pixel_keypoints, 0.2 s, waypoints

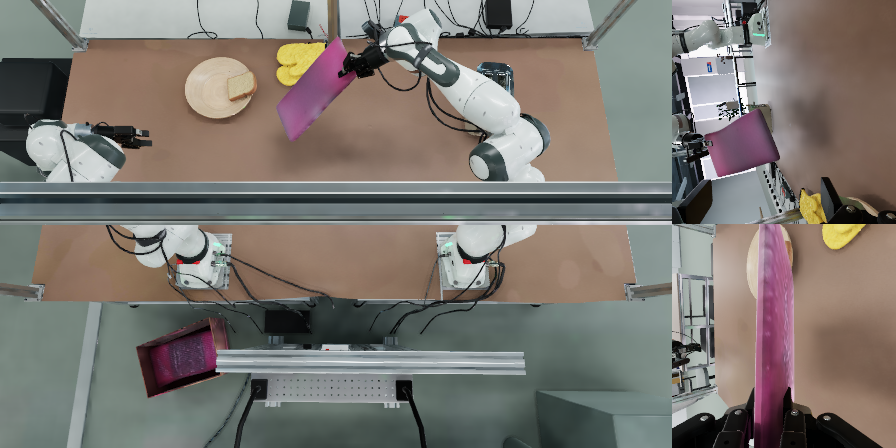R 26 -509 1389, -75 25 61, 65 12 75, 23. L -658 -304 1444, 95 -2 32, -31 17 94, 88. Camera 2358, 0 -25 -97

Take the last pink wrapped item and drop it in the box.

R526273506491282492494286482 L288333496327344485321325489
